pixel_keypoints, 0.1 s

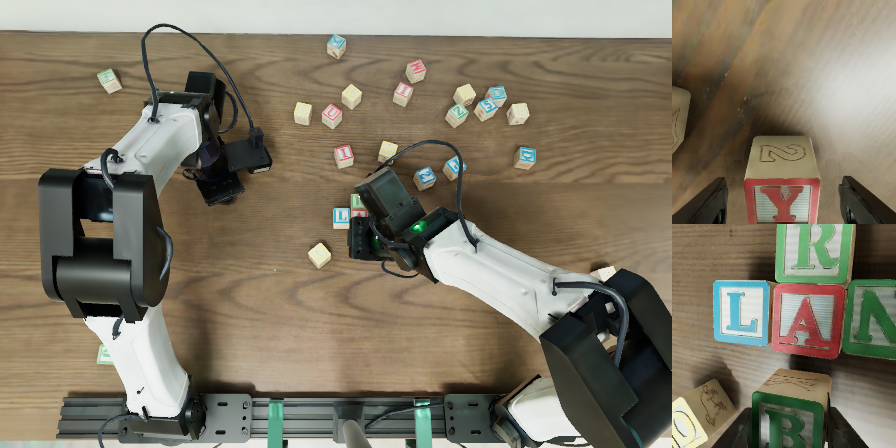R 43 27 777, -33 6 94, 94 5 33, 32. L -207 -67 820, -2 32 95, 44 85 -28, 54. Camera 787, 2 -32 -95

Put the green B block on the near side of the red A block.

R554509519515513520536515514 L372401500397473499382420501
